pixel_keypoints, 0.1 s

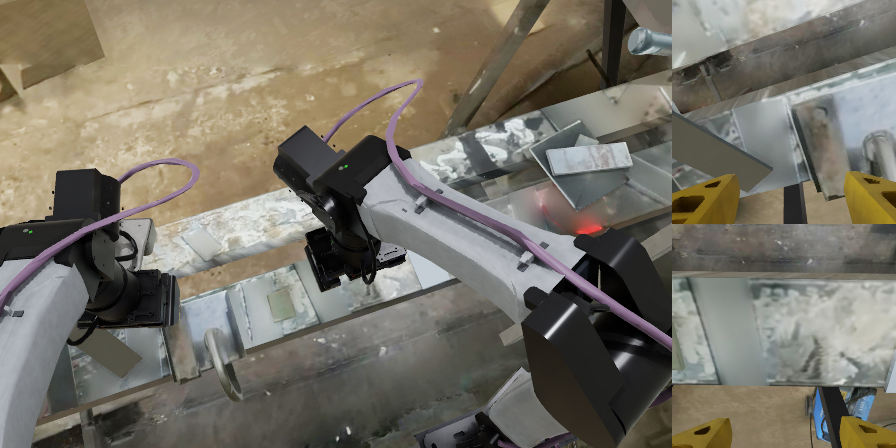R 23 55 757, 0 38 92, 93 -33 14, 53. L -243 107 736, 0 34 94, 100 -5 2, 53. Camera 804, 0 -38 -92

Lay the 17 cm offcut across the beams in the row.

R495520496471585498522560495 L224602479300631482238624487
